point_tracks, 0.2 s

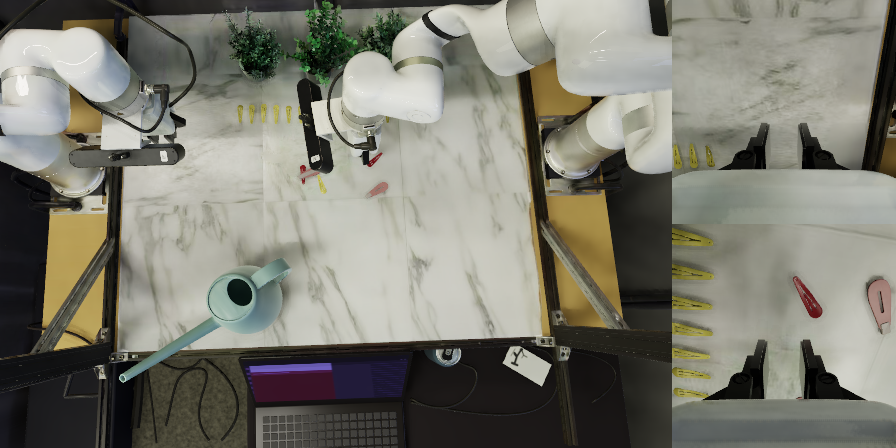R 48 -167 953, 0 18 98, 18 97 -17, 25. L -338 -174 885, 0 17 99, -100 3 -1, 23. Camera 967, 0 -17 -98
0: (361.9, 121.8, 0.835)
1: (356.6, 134.5, 0.957)
2: (360.7, 154.5, 0.949)
10: (136.4, 108.8, 0.766)
11: (151.7, 135.1, 0.884)
12: (173.9, 134.5, 0.885)

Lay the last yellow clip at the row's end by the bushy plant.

0: (347.1, 135.4, 0.831)
1: (348.6, 146.6, 0.953)
2: (342.7, 166.4, 0.945)
10: (136.4, 108.8, 0.766)
11: (151.6, 135.2, 0.884)
12: (174.0, 134.5, 0.885)
